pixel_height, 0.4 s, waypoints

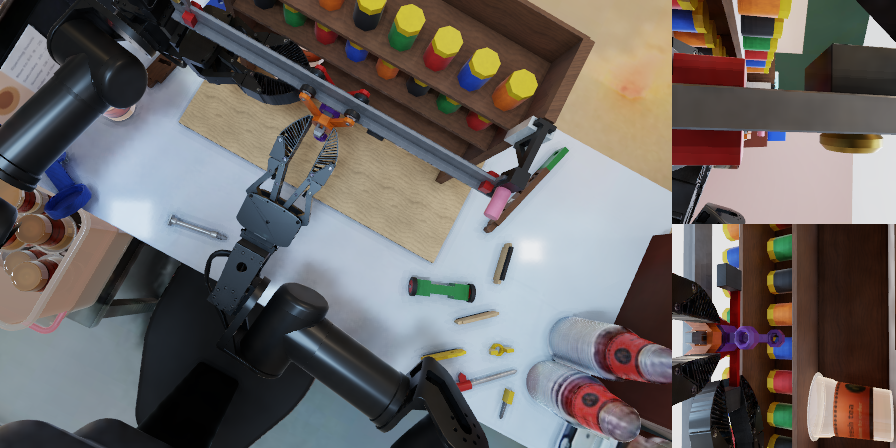R 28 551 169, 46 -31 83, -87 0 49, 27. L -2 542 233, 86 -25 -44, -45 1 -89, 27. Camera 840, 9 99 9, 100 -9 0

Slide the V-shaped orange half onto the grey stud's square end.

R322125290500500500473 L297079298500500500473
